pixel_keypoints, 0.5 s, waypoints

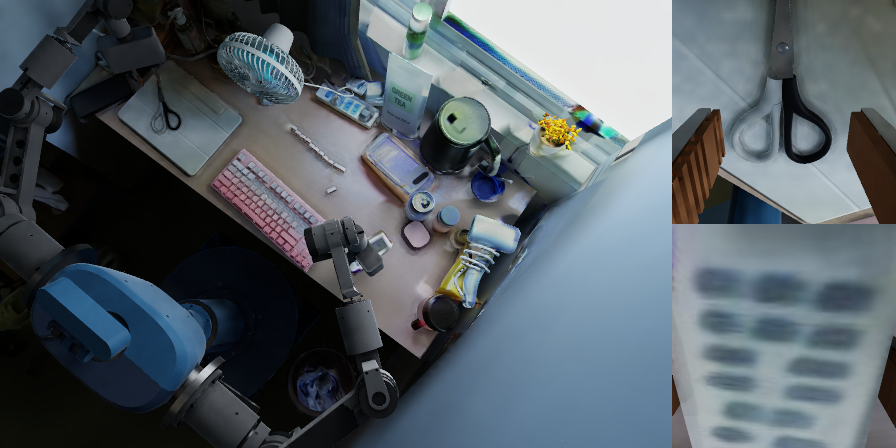R 69 78 1335, 13 22 97, -59 -76 26, 56. L -498 -386 1401, 8 43 90, 97 -26 4, 39. Camera 1421, -1 -16 -99

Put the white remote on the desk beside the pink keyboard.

R511534531520553533512537525 L296235500328280500303290500
